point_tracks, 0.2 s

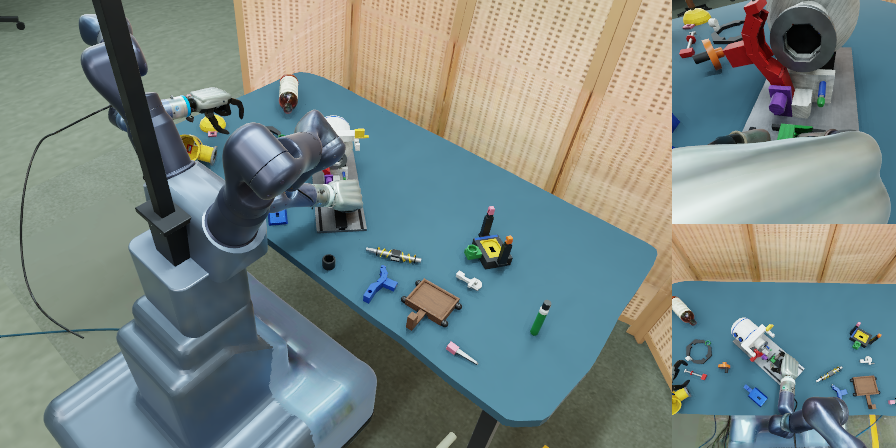R -2 -86 1485, -31 -22 93, 95 -12 29, 25, tips -10 92 118, -27 114 147, -30 77 98, -43 78 81, -58 81 72. L -295 -287 1551, 56 63 53, 57 -76 31, 56, tips -2 84 128, 14 128 150, 17 78 90, 32 83 76, 51 85 69. Camera 994, 1 -72 -69
0: (350.0, 200.3, 1.374)
1: (327.5, 193.5, 1.478)
2: (343.1, 191.8, 1.491)
3: (-0.010, 0.092, 0.118)
4: (-0.027, 0.114, 0.147)
5: (-0.030, 0.077, 0.098)
6: (-0.043, 0.078, 0.081)
7: (-0.058, 0.081, 0.072)
10: (204.5, 92.3, 1.487)
11: (241.7, 114.9, 1.562)
12: (225.1, 133.5, 1.539)
13: (-0.002, 0.084, 0.128)
14: (0.014, 0.128, 0.150)
15: (0.017, 0.078, 0.090)
16: (0.032, 0.083, 0.076)
17: (0.051, 0.085, 0.069)

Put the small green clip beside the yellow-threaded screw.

0: (349.4, 200.1, 1.376)
1: (327.2, 193.3, 1.481)
2: (342.3, 191.6, 1.494)
3: (-0.010, 0.093, 0.117)
4: (-0.027, 0.113, 0.147)
10: (204.6, 92.3, 1.487)
11: (242.1, 114.4, 1.563)
12: (224.7, 134.0, 1.539)
14: (0.014, 0.127, 0.150)
